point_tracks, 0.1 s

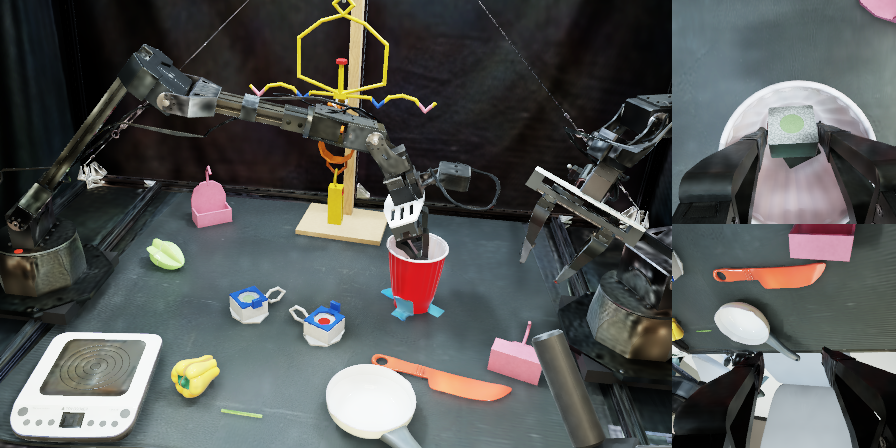R 268 55 819, -46 84 30, 81 53 -25, 43. L 141 54 1023, 41 83 38, -12 47 -88, 37. Camera 618, 4 -88 -47
0: (595.8, 187.9, 0.783)
1: (521.1, 253.6, 0.827)
2: (564.0, 280.0, 0.812)
10: (395.4, 195.1, 0.977)
11: (422.9, 266.7, 0.998)
12: (423.0, 248.8, 1.048)

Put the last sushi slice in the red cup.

0: (595.9, 187.9, 0.783)
1: (520.9, 253.5, 0.827)
2: (564.2, 280.1, 0.811)
10: (395.9, 194.6, 0.974)
11: (422.8, 269.0, 0.990)
12: (423.0, 246.2, 1.052)
